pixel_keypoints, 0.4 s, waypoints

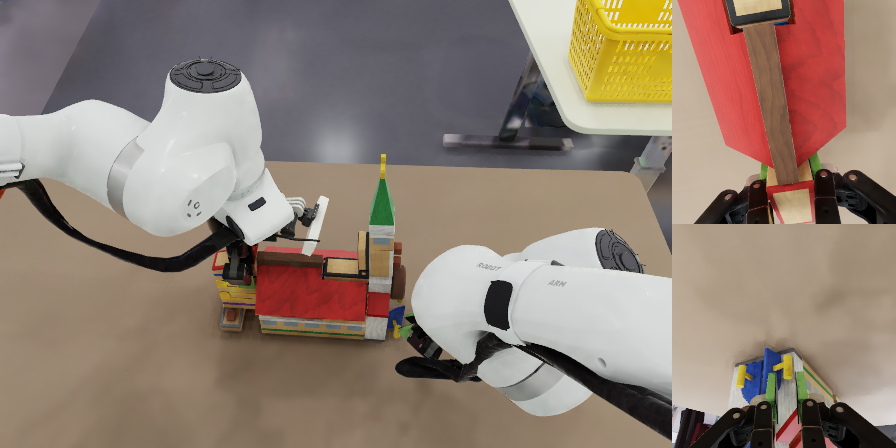R 110 146 791, -44 32 84, -50 69 -53, 20. L -128 67 809, 0 62 79, -6 79 -62, 32. Camera 778, 0 -62 -78

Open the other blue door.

R646574522592598512586636505 L401492500412577513414559488
